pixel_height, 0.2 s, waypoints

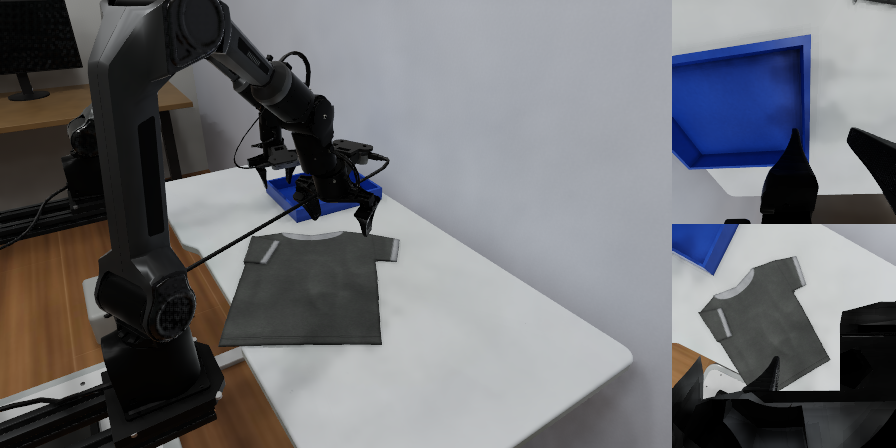R 7 398 705, 16 95 28, 86 0 -52, 100. L -166 516 1130, 0 100 10, -91 4 -41, 60. Camera 602, 0 50 87, 100 0 0

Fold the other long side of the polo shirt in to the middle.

R337220196500497501500 L280178091495494498501
